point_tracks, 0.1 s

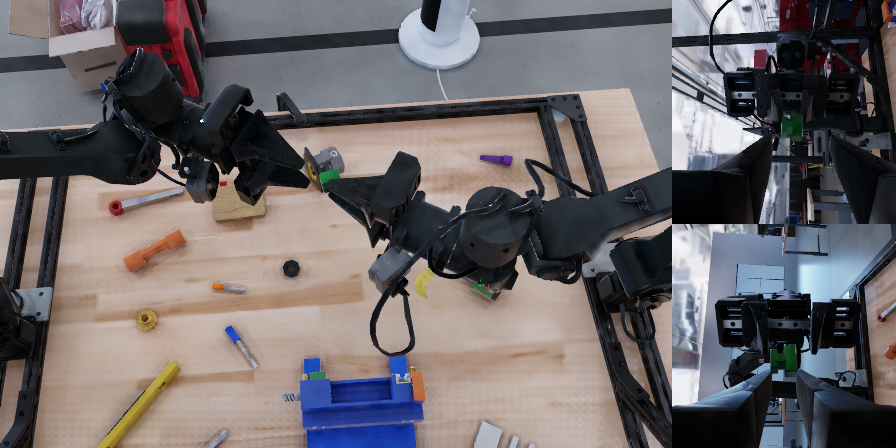R 3 -37 671, -87 -40 28, 9 42 90, 18. L -45 -62 694, 88 39 -27, 9 43 90, 40. Camera 904, -1 -44 -90
0: (437.3, 233.9, 0.638)
1: (337.3, 182.5, 0.655)
2: (340.3, 198.4, 0.688)
10: (211.6, 134.5, 0.726)
11: (300.6, 183.2, 0.721)
12: (293.1, 156.9, 0.667)

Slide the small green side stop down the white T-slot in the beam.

0: (437.3, 234.0, 0.638)
1: (338.1, 186.4, 0.663)
2: (339.7, 194.9, 0.681)
10: (211.4, 133.2, 0.728)
11: (300.2, 181.4, 0.722)
12: (293.0, 155.2, 0.670)
